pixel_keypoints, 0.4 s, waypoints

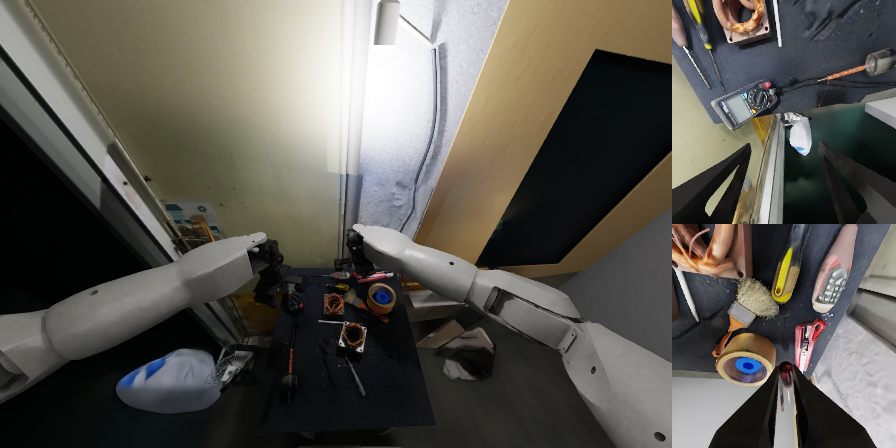R 111 195 780, 17 74 65, -13 -64 76, 17. L -185 222 632, -1 75 66, -20 65 -74, 80. Base. Camera 751, 0 -76 -65

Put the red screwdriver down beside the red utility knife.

R525549529528580534527573517 L435570500435628495449582506 B500500500
